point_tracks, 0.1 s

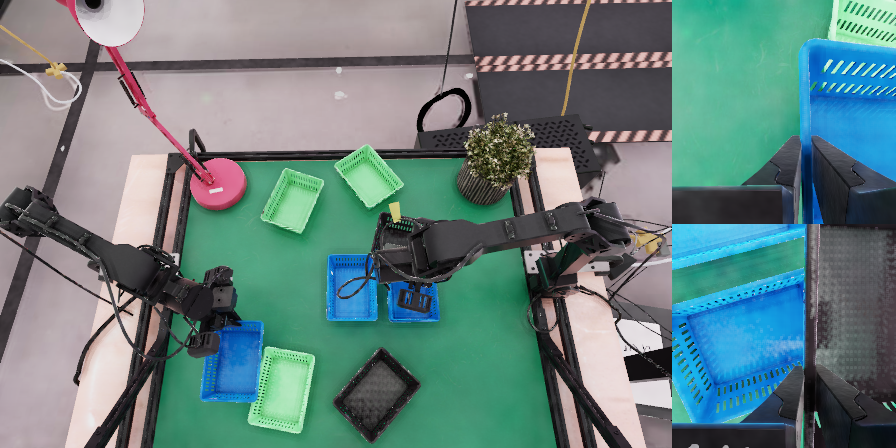R 166 92 893, -2 17 98, 24 -96 17, 5. L -207 204 883, 54 50 68, -3 81 -58, 5. Camera 1005, -3 -40 -92
0: (428.8, 263.0, 0.775)
1: (414.0, 273.6, 0.891)
2: (416.5, 261.9, 0.895)
10: (191.2, 300.6, 0.802)
11: (235.0, 328.2, 0.876)
12: (236.9, 316.8, 0.890)

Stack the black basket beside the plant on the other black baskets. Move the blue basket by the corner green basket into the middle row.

0: (429.4, 270.2, 0.770)
1: (414.3, 279.0, 0.886)
2: (415.8, 269.5, 0.889)
10: (194.2, 296.5, 0.805)
11: (237.7, 323.2, 0.880)
12: (239.3, 314.1, 0.892)
